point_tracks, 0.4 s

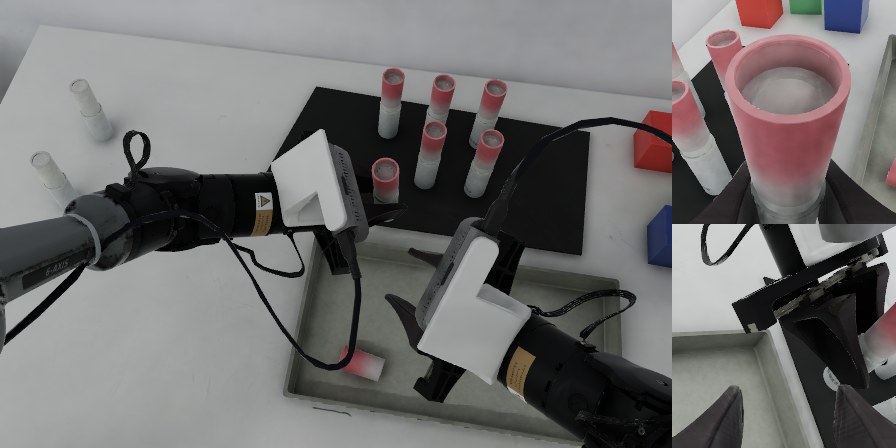R 68 51 580, -57 -36 74, 45 -89 -8, 38. L 49 -25 665, 88 -6 47, 25 90 -36, 23. Camera 681, 0 -47 -88
0: (520.3, 350.8, 0.491)
1: (399.1, 311.5, 0.582)
2: (429.2, 253.3, 0.577)
10: (274.6, 203.9, 0.609)
11: (391.1, 217.9, 0.657)
12: (379.3, 180.0, 0.673)

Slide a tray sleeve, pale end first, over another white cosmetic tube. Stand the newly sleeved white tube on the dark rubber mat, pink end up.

0: (445.3, 358.2, 0.478)
1: (377.3, 340.7, 0.594)
2: (401.5, 280.7, 0.591)
10: (299.5, 171.8, 0.657)
11: (387.8, 159.2, 0.731)
12: (370.3, 141.1, 0.743)
